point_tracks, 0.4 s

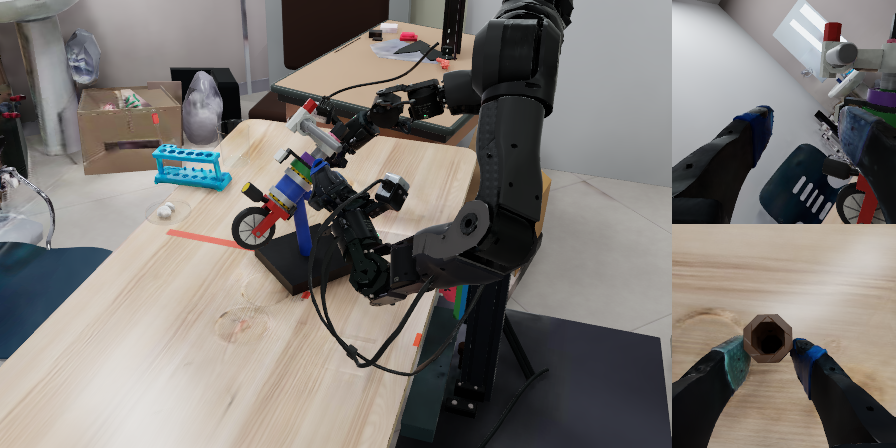R -44 -119 1455, -71 52 47, 18 -51 84, 25. L -17 -81 1059, -36 -79 49, 44 33 84, 40. Camera 776, 0 -84 -55
0: (357.1, 132.3, 1.398)
1: (312.5, 171.1, 1.436)
2: (317.1, 161.5, 1.474)
10: (354.3, 234.1, 1.000)
11: (333.5, 177.8, 1.084)
12: (315.5, 162.1, 1.034)

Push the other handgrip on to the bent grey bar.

0: (338.8, 116.4, 1.348)
1: (295.8, 162.2, 1.362)
2: (295.2, 159.2, 1.380)
10: (322.4, 218.7, 0.952)
11: (291.3, 165.4, 1.035)
12: (267.9, 152.3, 0.983)
